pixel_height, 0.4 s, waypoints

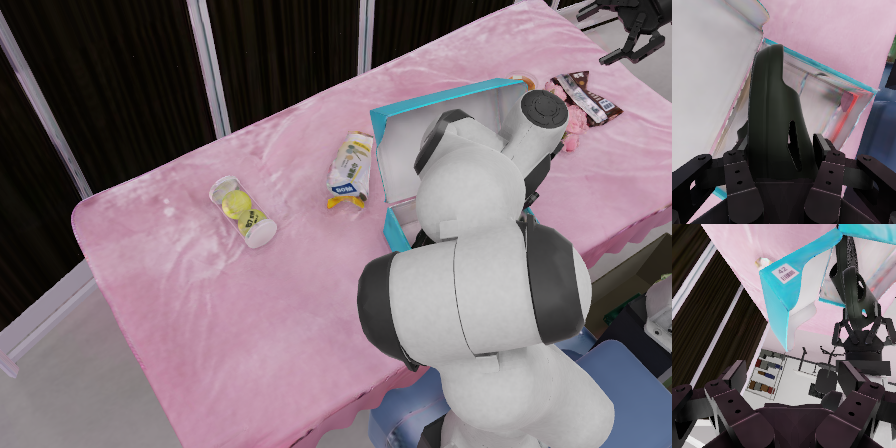R 449 793 913, -84 53 -15, 34 29 -89, 85. L 296 1009 733, 1 97 25, 73 17 -66, 53. Camera 1213, 0 84 55, 100 0 0

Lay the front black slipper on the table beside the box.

R592039420500500500501 L415213224503509499460
